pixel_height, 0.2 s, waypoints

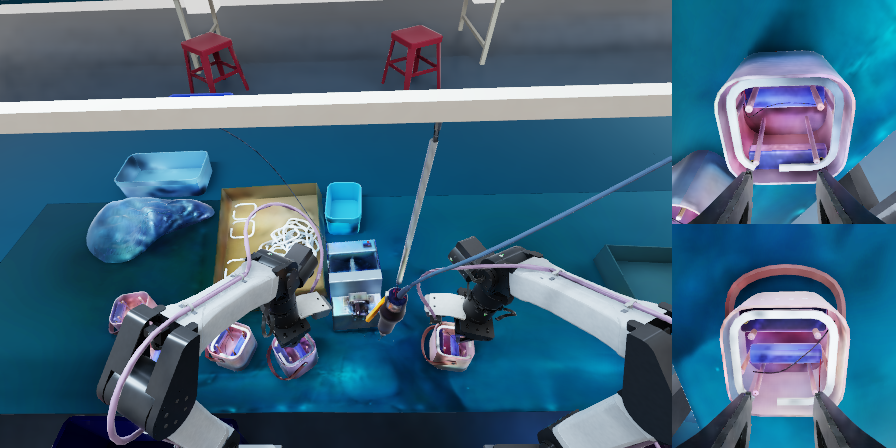R 248 740 360, -13 99 1, 18 1 98, 32. L -127 741 354, -1 100 -2, 57 -1 -82, 32. Camera 854, -2 73 68, 100 3 0

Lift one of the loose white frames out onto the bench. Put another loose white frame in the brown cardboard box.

R455341066501499500499 L294345066501499499499
